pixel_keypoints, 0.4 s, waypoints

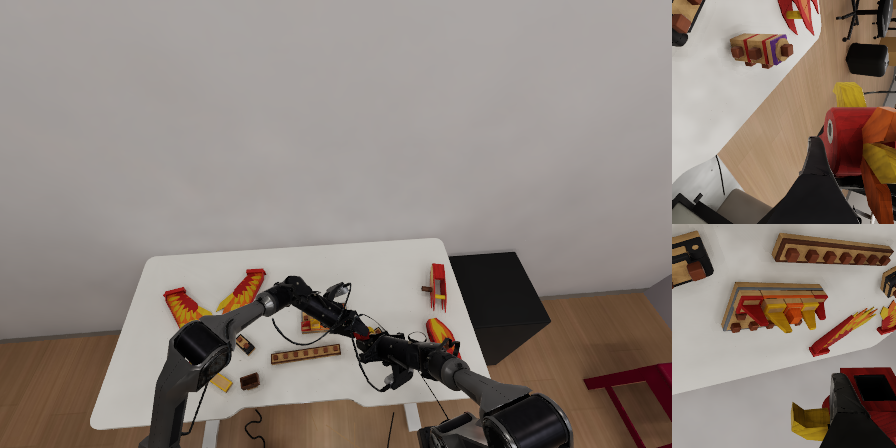R 77 317 856, -59 11 80, -78 14 -60, 27. L 59 288 857, 78 56 26, 52 -37 -77, 48. Camera 1073, -1 -63 -77

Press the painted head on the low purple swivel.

R562690500531674491526678510 L490630509531661512518665504
